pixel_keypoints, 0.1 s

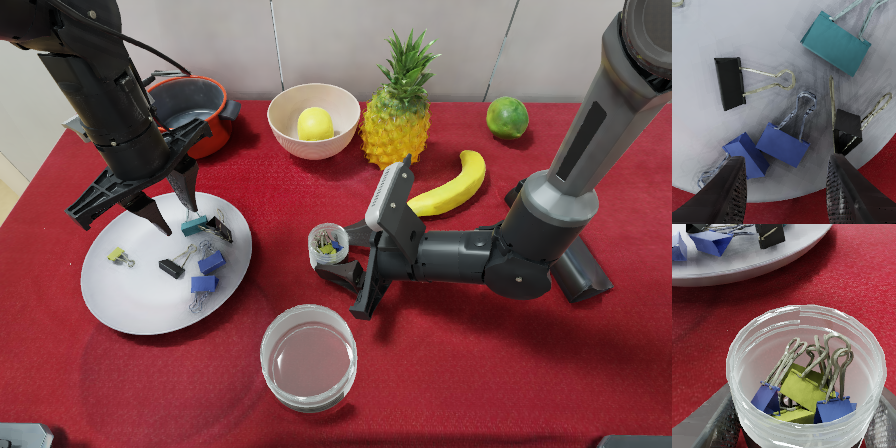R -4 39 507, -84 1 55, 35 -75 56, 51. L -191 -13 453, 8 63 77, 57 -66 49, 34. Camera 458, -1 -59 -81

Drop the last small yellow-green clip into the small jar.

R583548500488574502505515497 L255366509323470509283516495
